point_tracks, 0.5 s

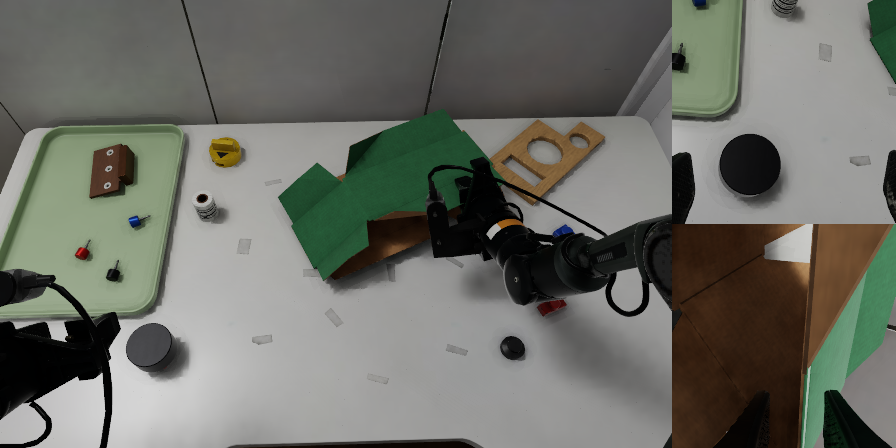R 199 -53 759, -17 -50 85, -23 -82 -53, 23. L -267 107 498, 17 -22 96, 96 -16 -21, 79. Camera 698, 0 -53 -85
0: (498.6, 229.5, 0.657)
1: (464.8, 201.9, 0.770)
2: (462.4, 178.4, 0.747)
10: (-28.7, 394.4, 0.382)
11: (117.4, 322.9, 0.487)
12: (35.1, 334.5, 0.508)

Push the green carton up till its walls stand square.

0: (497.8, 226.4, 0.656)
1: (464.0, 192.8, 0.763)
2: (462.9, 181.7, 0.752)
10: (52.3, 269.1, 0.453)
11: (180.2, 240.6, 0.537)
12: (132.2, 251.6, 0.577)
